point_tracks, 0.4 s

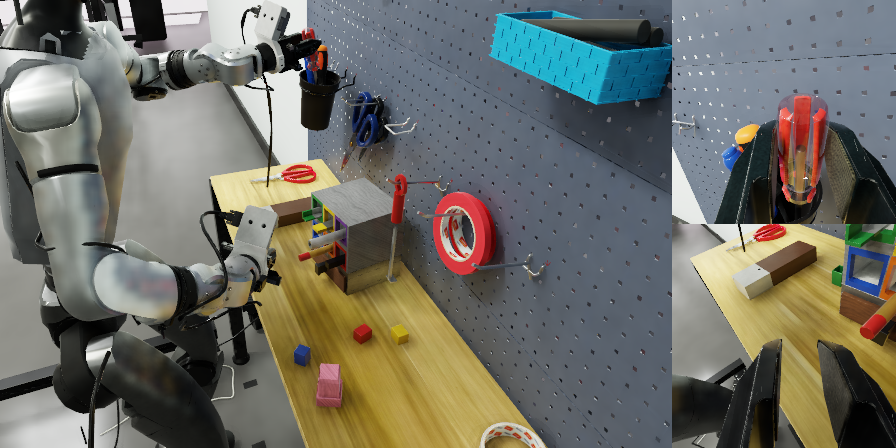R -118 44 866, 15 -23 96, 96 28 -8, 21. L -46 -342 982, 72 -45 53, 69 49 -53, 25. Camera 605, 0 -84 -55
0: (240.8, 274.2, 0.751)
1: (252.3, 246.9, 0.868)
2: (275.9, 254.0, 0.865)
10: (260.3, 59.5, 0.919)
11: (319.5, 44.8, 0.970)
12: (303.4, 37.4, 0.994)

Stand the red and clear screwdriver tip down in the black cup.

0: (240.9, 274.1, 0.751)
1: (252.1, 246.8, 0.868)
2: (276.0, 254.0, 0.865)
10: (268.1, 59.7, 0.938)
11: (323.0, 53.1, 1.004)
12: (311.7, 47.9, 1.021)
